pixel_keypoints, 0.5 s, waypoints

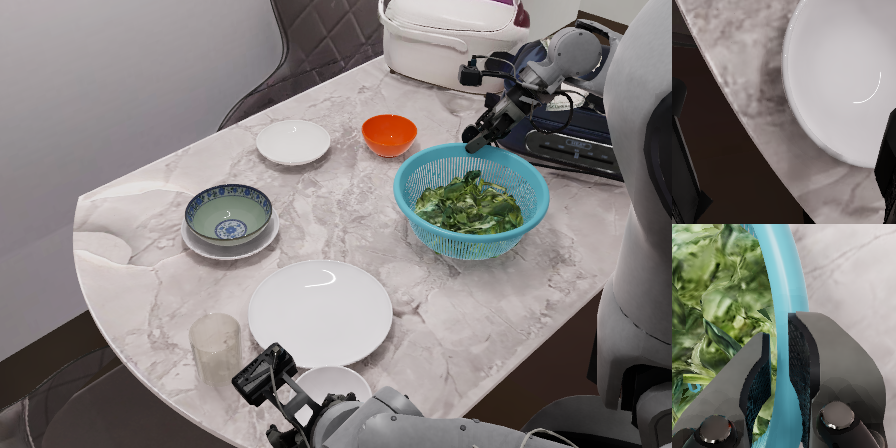R 249 -142 1328, -68 65 33, 10 -36 93, 7. L -34 250 897, -30 16 94, 72 -61 33, 71. Camera 875, 0 -75 -66

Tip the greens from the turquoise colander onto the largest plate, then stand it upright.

R683303490634373493633369488 L501814500500758501445838499
